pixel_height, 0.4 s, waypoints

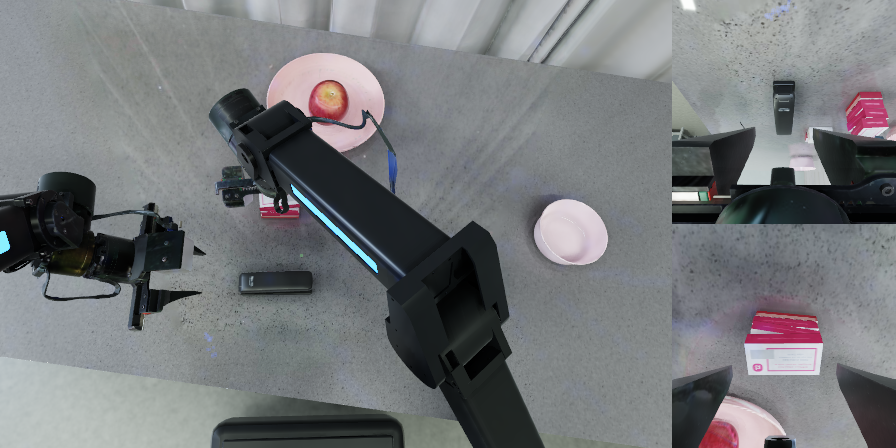R -56 626 272, -3 98 20, -99 0 -12, 83. L -170 613 136, 70 72 2, -2 0 100, 56. Camera 715, 6 94 33, 100 -6 0

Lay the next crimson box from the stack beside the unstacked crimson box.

R279197063500500499496 L195273102500500500501
